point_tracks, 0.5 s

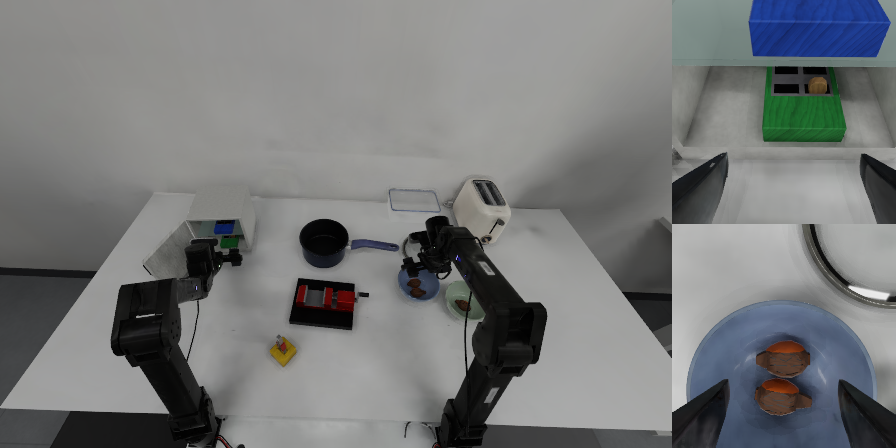R 266 152 869, -8 48 88, 98 -13 16, 62. L -390 95 949, -8 -30 95, 100 -5 7, 75. Camera 824, 3 -68 -73
0: (435.2, 258.1, 0.764)
1: (408.1, 274.1, 0.863)
2: (432.3, 270.2, 0.876)
10: (210.3, 267.0, 0.834)
11: (236.7, 250.7, 0.952)
12: (208.3, 252.3, 0.945)

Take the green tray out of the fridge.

0: (435.0, 258.4, 0.765)
1: (407.9, 274.6, 0.863)
2: (431.8, 270.6, 0.876)
10: (210.0, 266.0, 0.833)
11: (235.8, 248.9, 0.951)
12: (206.9, 250.6, 0.942)
